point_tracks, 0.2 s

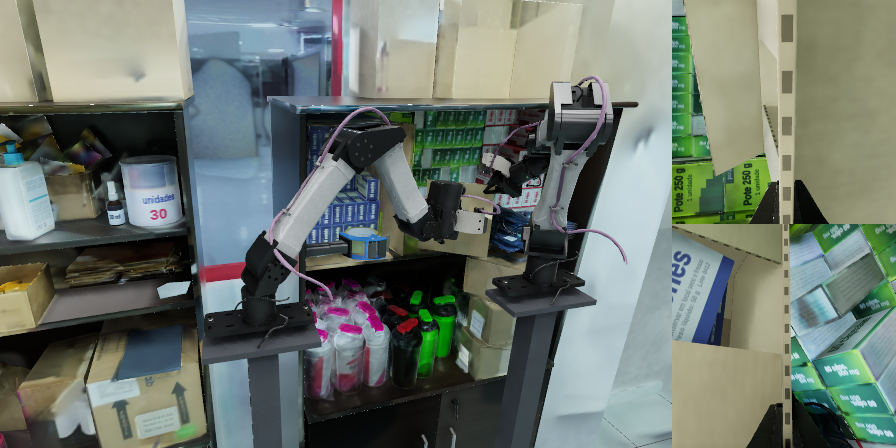R 431 -97 1180, -51 35 78, 29 -79 54, 3. L 301 -30 1106, 35 -19 92, -5 98 22, 2. Camera 460, 1 -95 -33
0: (525.1, 170.8, 1.086)
1: (487.9, 192.8, 1.174)
2: (488.6, 186.9, 1.186)
10: (444.1, 220.9, 0.996)
11: (448.8, 217.0, 1.108)
12: (449.8, 208.7, 1.103)

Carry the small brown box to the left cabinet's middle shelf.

0: (534.4, 169.3, 1.047)
1: (494.2, 190.1, 1.136)
2: (494.6, 184.3, 1.146)
10: (454.6, 216.7, 0.951)
11: (456.4, 210.7, 1.064)
12: (457.3, 203.1, 1.059)
